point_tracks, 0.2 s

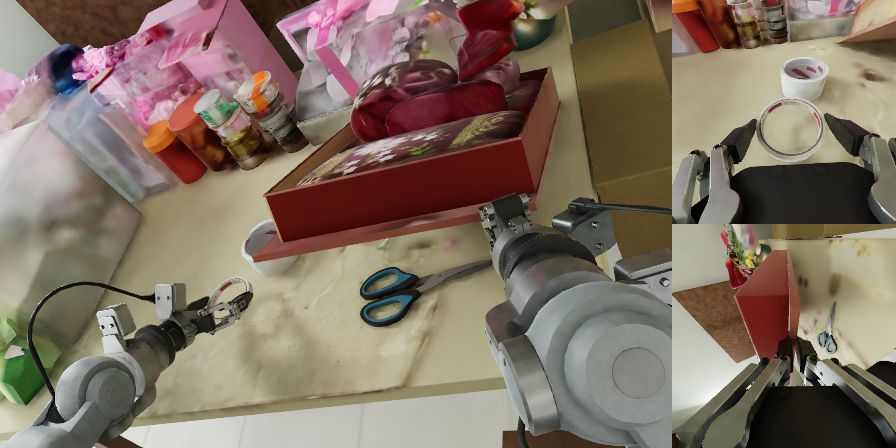R 156 -11 659, -5 -28 96, 32 90 28, 9. L -178 124 1072, 46 -30 83, 84 -15 -52, 89. Camera 705, -50 -60 -63
0: (523.7, 251.4, 0.544)
1: (482.2, 201.1, 0.655)
2: (489.3, 226.5, 0.663)
10: (183.4, 328.4, 0.971)
11: (255.3, 294.2, 1.043)
12: (206.8, 300.1, 1.100)

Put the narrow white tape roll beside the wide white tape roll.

0: (523.7, 251.7, 0.544)
1: (483.3, 205.2, 0.656)
2: (488.2, 222.7, 0.662)
10: (179.9, 326.9, 0.986)
11: (244.2, 294.0, 1.067)
12: (209.0, 298.8, 1.108)
